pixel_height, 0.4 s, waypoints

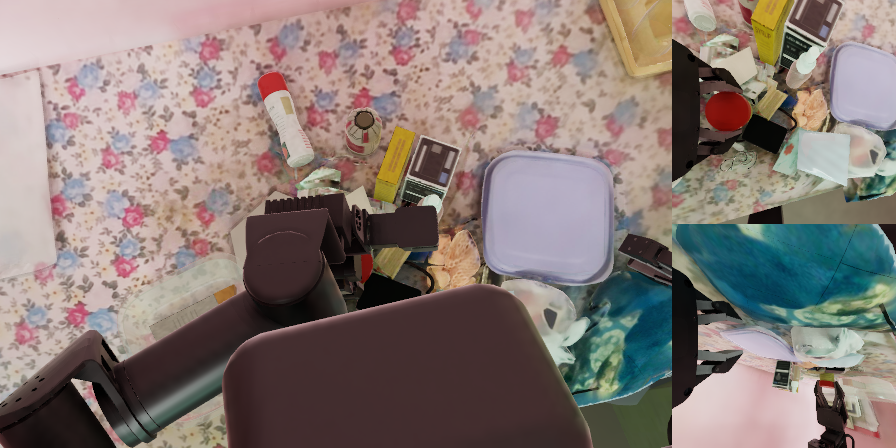R 387 1034 228, -68 52 53, -48 -85 21, 40. L 19 1033 214, 22 98 0, 4 -1 -100, 55. Camera 1088, 0 97 25, 100 0 0

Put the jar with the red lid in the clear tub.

R636254053500500500499 L327261124501500500459
